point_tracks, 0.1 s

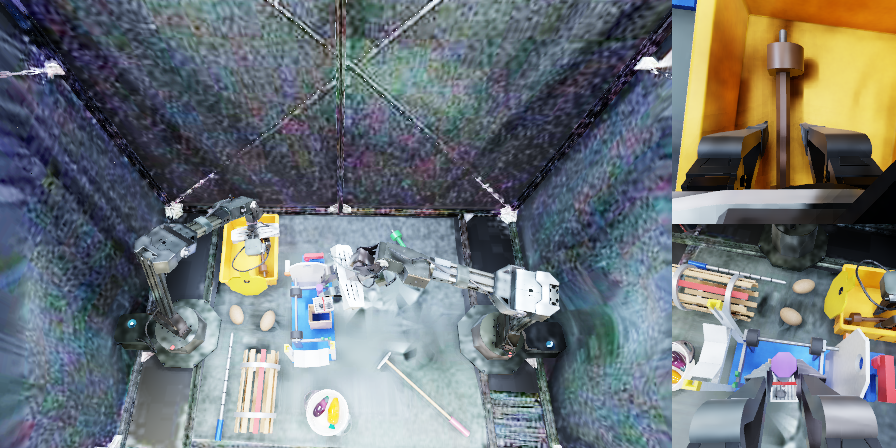R -36 163 957, -59 45 67, -19 -89 42, 16. L -250 95 1310, 6 73 69, -98 16 -8, 27. Camera 1236, -1 -45 -89
0: (351.4, 272.3, 0.876)
1: (322.5, 297.0, 0.949)
2: (320.0, 283.1, 0.964)
10: (254.7, 226.7, 1.227)
11: (255.0, 253.4, 1.308)
12: (269.0, 251.2, 1.312)

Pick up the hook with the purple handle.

0: (363.1, 263.9, 0.894)
1: (335.9, 291.0, 0.965)
2: (333.0, 283.7, 0.974)
10: (254.2, 225.3, 1.220)
11: (254.4, 252.4, 1.300)
12: (268.7, 250.0, 1.304)
